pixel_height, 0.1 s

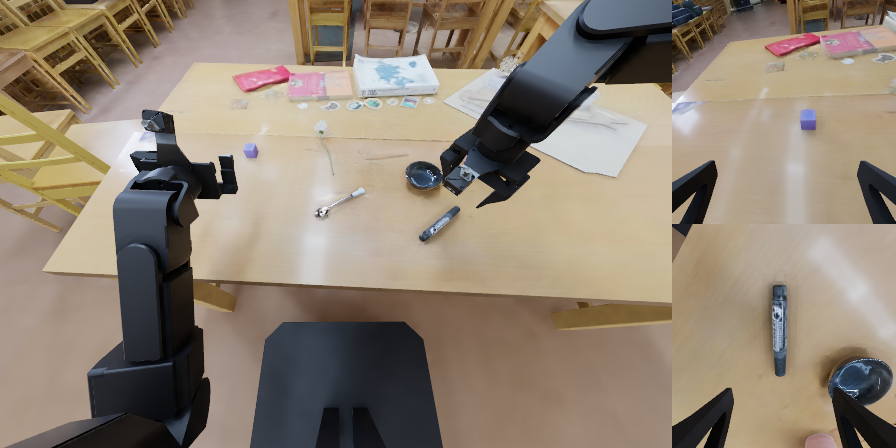R 230 306 246, 0 100 0, -63 0 78, 70. L -260 294 315, -10 33 94, 99 15 6, 99. Base. Camera 437, -1 87 50, 100 1 0

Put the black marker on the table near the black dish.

R466188135501500499501 L203159144500500500500
